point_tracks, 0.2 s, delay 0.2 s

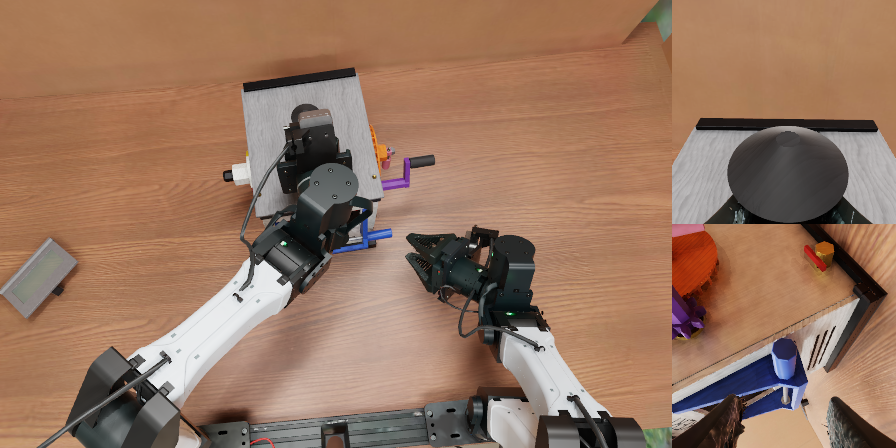R 134 43 853, -73 -39 55, 8 76 65, 36. L -42 -142 728, -15 -86 49, 99 -16 3, 30. Camera 947, -1 -34 -94
0: (474.8, 280.4, 0.787)
1: (413.5, 236.6, 0.835)
2: (412.9, 260.3, 0.872)
10: (319.1, 195.3, 0.670)
11: (324.6, 125.4, 0.729)
12: (291.1, 130.6, 0.728)

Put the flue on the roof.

0: (474.8, 280.5, 0.787)
1: (413.6, 236.9, 0.836)
2: (412.9, 260.2, 0.872)
10: (320.4, 196.0, 0.674)
11: (315.5, 128.4, 0.734)
12: (302.3, 130.5, 0.733)
